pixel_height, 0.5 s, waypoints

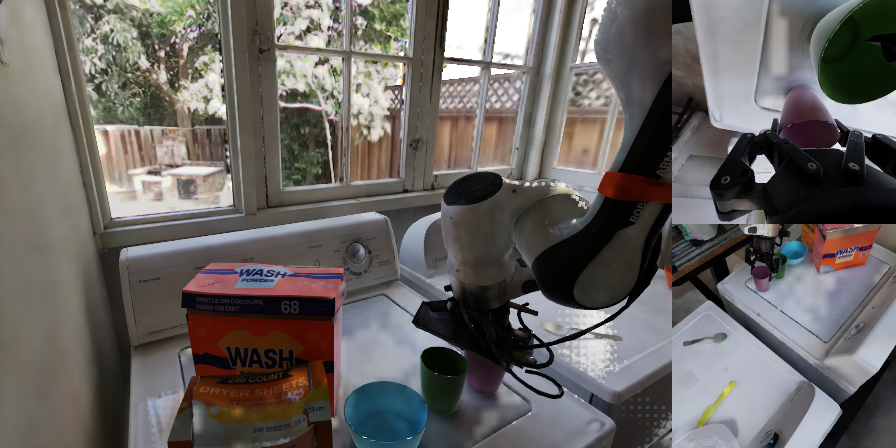R 263 401 523, 28 92 27, -70 0 72, 72. Camera 465, 0 30 95, 100 -1 0

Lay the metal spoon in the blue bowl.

R490343091500500500512
